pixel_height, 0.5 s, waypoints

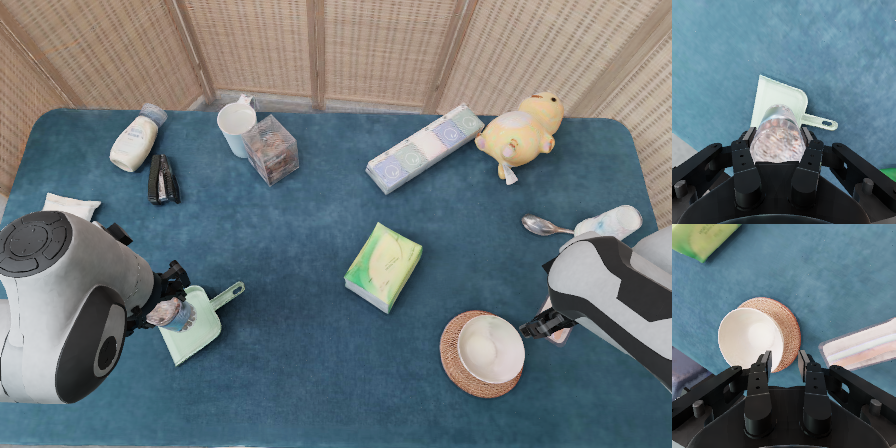R 352 728 108, -22 97 -12, 85 25 46, 32. L -271 691 128, -1 100 1, 72 0 70, 52. Camera 838, 1 93 37, 100 -1 0

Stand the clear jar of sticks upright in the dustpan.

R554299134494547486499 L174310100500500500460
